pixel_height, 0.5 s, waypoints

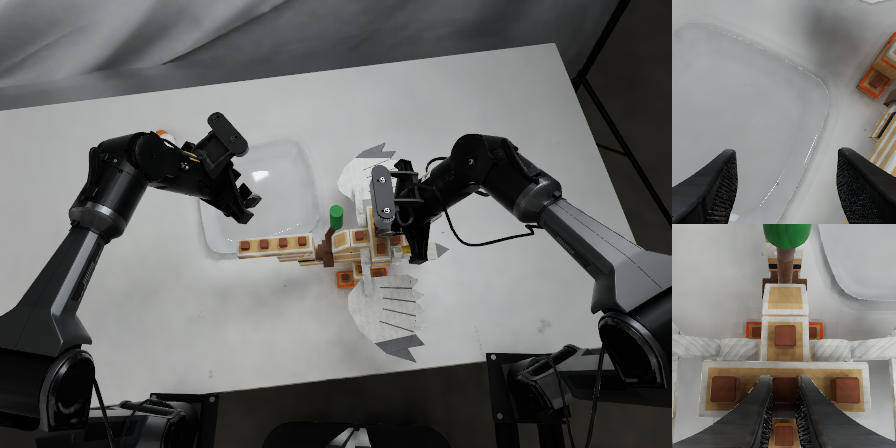R 40 665 281, -52 85 -4, -8 0 100, 13. L -187 636 343, 36 89 28, 63 -1 -77, 51. Camera 840, -5 92 40, 100 6 0

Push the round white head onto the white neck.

R383226178501500501487 L200143201502428484501
